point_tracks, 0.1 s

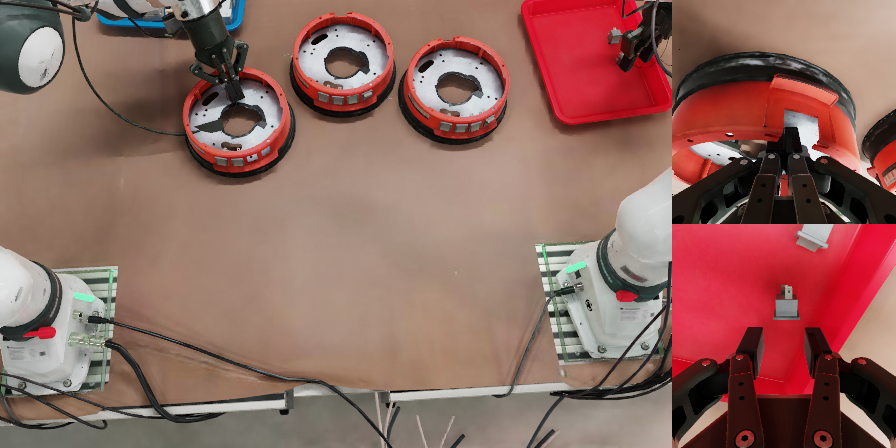R 650 -355 1231, 8 46 88, 89 -43 15, 38. L -214 -276 1205, 26 70 67, 84 -51 21, 0. Camera 1085, 0 -34 -94
0: (659.5, 16.6, 1.125)
1: (625.0, 65.2, 1.227)
2: (646.7, 55.0, 1.235)
10: (212.2, 42.4, 1.125)
11: (239.4, 91.7, 1.207)
12: (231.0, 96.1, 1.203)

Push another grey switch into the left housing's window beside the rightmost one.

0: (655.6, 21.4, 1.142)
1: (620.7, 68.0, 1.245)
2: (642.1, 58.1, 1.253)
10: (212.9, 55.0, 1.149)
11: (239.8, 102.1, 1.232)
12: (231.7, 106.5, 1.228)
